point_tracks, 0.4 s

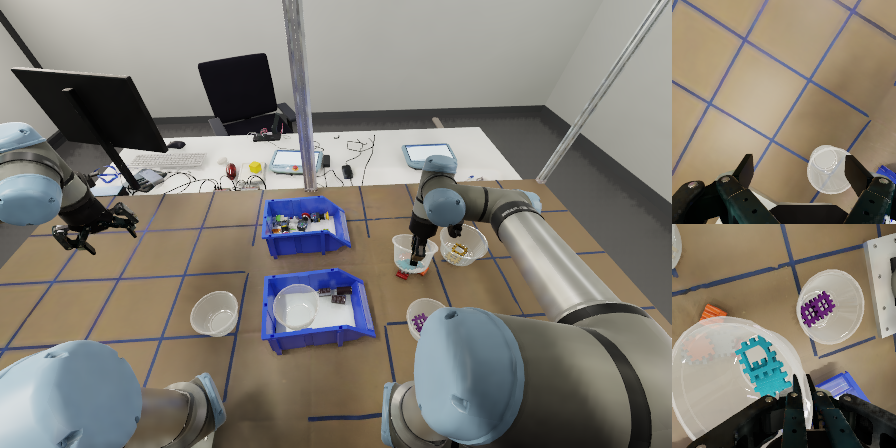R 234 112 825, -4 82 57, -20 55 -81, 7. L -565 52 705, -2 64 76, 82 -43 38, 90. Camera 901, 0 -68 -74
0: (422.8, 228.8, 0.757)
1: (413.7, 258.4, 0.836)
2: (414.0, 264.3, 0.814)
10: (83.9, 212.6, 0.613)
11: (139.2, 234.7, 0.726)
12: (91.0, 254.4, 0.684)

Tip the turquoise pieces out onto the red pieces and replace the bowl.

0: (420.4, 220.5, 0.814)
1: (413.0, 257.6, 0.851)
2: (413.9, 260.2, 0.825)
10: (83.8, 212.6, 0.613)
11: (139.1, 234.6, 0.726)
12: (90.9, 254.4, 0.684)
